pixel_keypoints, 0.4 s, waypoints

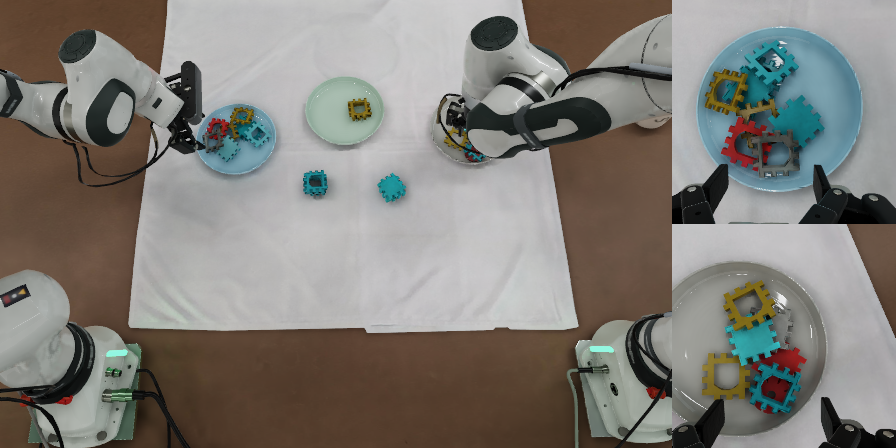R 316 -189 1086, 22 28 93, 90 31 -30, 81. L -304 -206 1111, 31 22 92, 8 96 -26, 75. Camera 1031, -2 -34 -94

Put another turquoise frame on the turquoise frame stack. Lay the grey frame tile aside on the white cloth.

R645331504622364502663380504 L333328500366394499366333501
